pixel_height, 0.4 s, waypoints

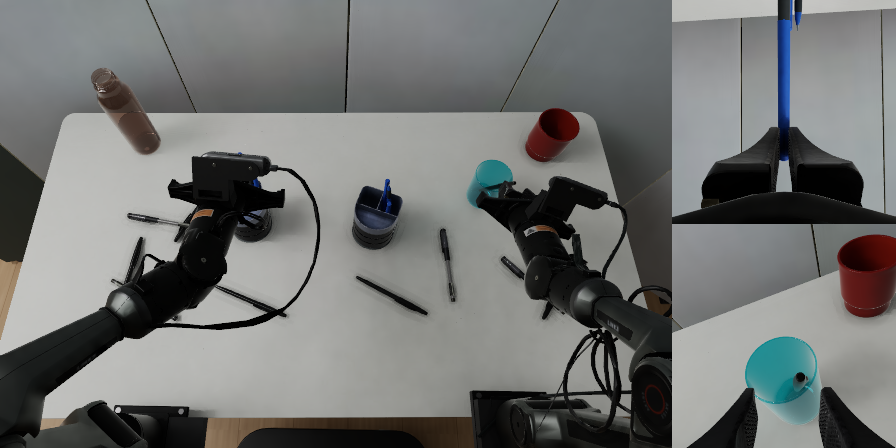R 308 699 362, 8 52 85, 94 25 -24, 34. L -148 612 365, 9 40 91, -99 0 10, 6. Camera 863, 0 92 40, 100 0 0

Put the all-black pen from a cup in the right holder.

R512184135504498492501 L237138250502500498494
